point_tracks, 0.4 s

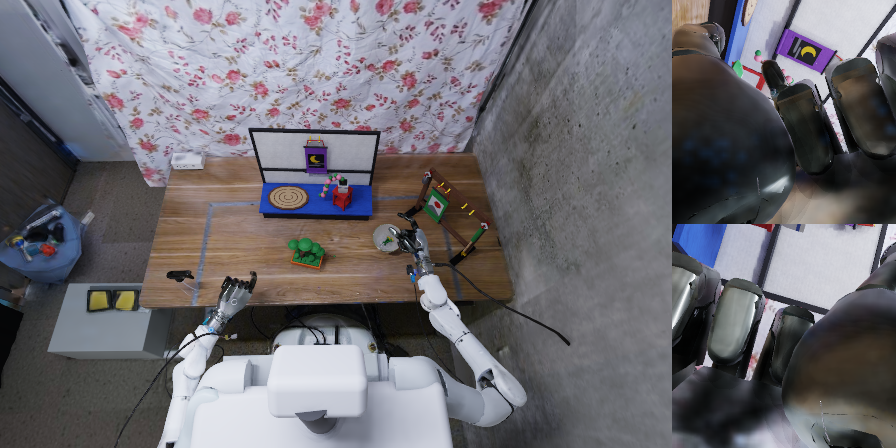R 210 2 1288, -80 -59 3, -41 53 -74, 81, tips -8 -126 242, -9 -223 241, 9 -149 145, 31 -152 139, 49 -153 126. L -314 196 1283, 5 -47 88, 41 -79 -45, 35, tips -34 150 227, -34 196 225, -17 159 128, 3 162 122, 21 171 111. Camera 1379, 1 -48 -88
0: (421.4, 244.3, 1.285)
1: (398.4, 217.2, 1.326)
2: (390.1, 232.1, 1.251)
3: (-0.008, -0.126, 0.242)
4: (-0.009, -0.223, 0.241)
5: (0.009, -0.149, 0.145)
6: (0.031, -0.152, 0.139)
7: (0.049, -0.153, 0.126)
10: (238.6, 300.7, 1.177)
11: (250.8, 273.0, 1.271)
12: (246.1, 284.1, 1.295)
13: (-0.034, 0.150, 0.227)
14: (-0.034, 0.196, 0.225)
15: (-0.017, 0.159, 0.128)
16: (0.003, 0.162, 0.122)
17: (0.021, 0.171, 0.111)

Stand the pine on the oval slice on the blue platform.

0: (421.4, 244.4, 1.285)
1: (398.5, 217.1, 1.326)
2: (390.1, 232.2, 1.250)
10: (271.5, 291.7, 1.210)
11: (281.7, 264.1, 1.298)
12: (270.5, 270.7, 1.317)
15: (-0.017, 0.158, 0.128)
